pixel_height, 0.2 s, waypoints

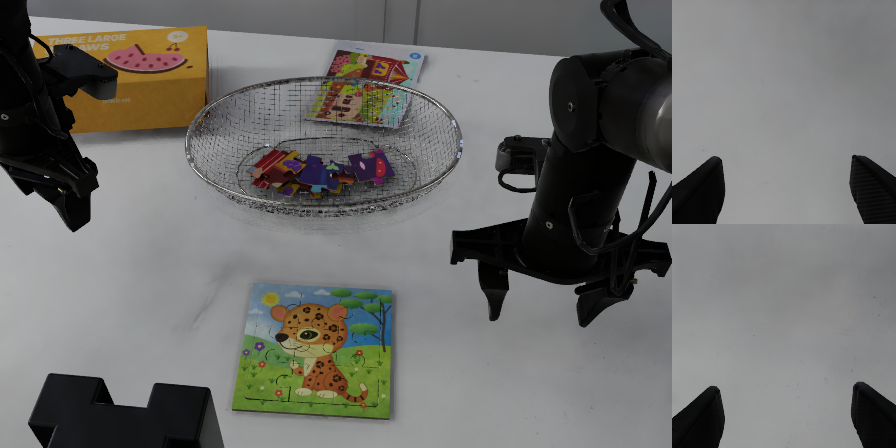R 173 513 374, 0 100 0, 100 0 -8, 70. L -273 515 504, 0 100 -1, 76 -1 -65, 69. Camera 616, 0 74 67, 100 0 0

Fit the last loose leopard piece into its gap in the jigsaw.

R544311100500498499501 L055198100500500500501
